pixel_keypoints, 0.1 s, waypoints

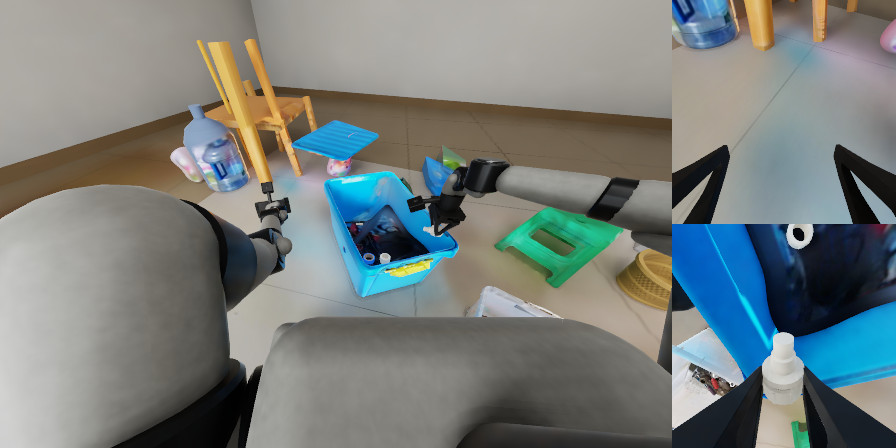R 317 16 593, 1 75 66, 10 -65 75, 31. L -279 -86 851, -23 -28 93, 96 -20 18, 89. Base. Camera 751, -1 -70 -71

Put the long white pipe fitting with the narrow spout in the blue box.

R609458515595510531593504491 L437480500451469500427475500 B500500500
